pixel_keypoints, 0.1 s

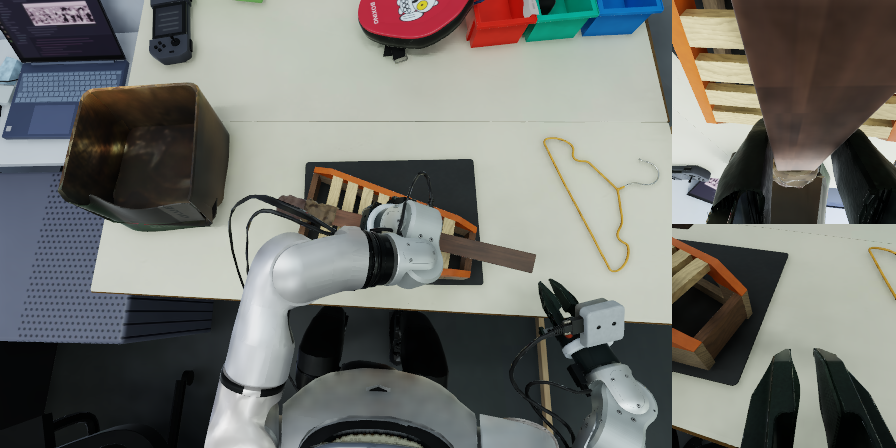R 339 100 560, -16 -75 64, 97 -24 -3, 12. L 48 0 595, -27 -2 96, -25 97 -5, 28. Camera 701, -9 -24 -97

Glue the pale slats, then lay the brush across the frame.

R764711492708599493726594492 L559501550524505538527488535
